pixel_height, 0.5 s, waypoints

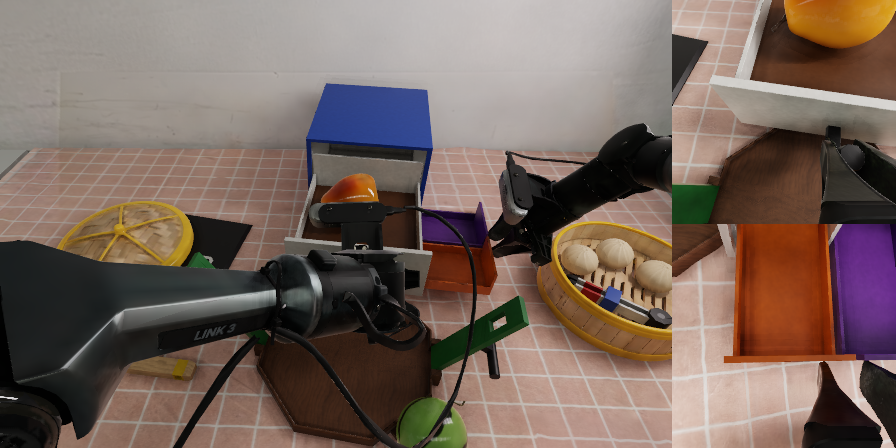R 263 451 457, -46 86 21, 14 -16 98, 27. L 29 420 359, -2 73 68, 100 0 3, 17. Camera 510, 1 67 74, 100 -1 0

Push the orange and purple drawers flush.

R452238060501498507501 L353280088498498500491
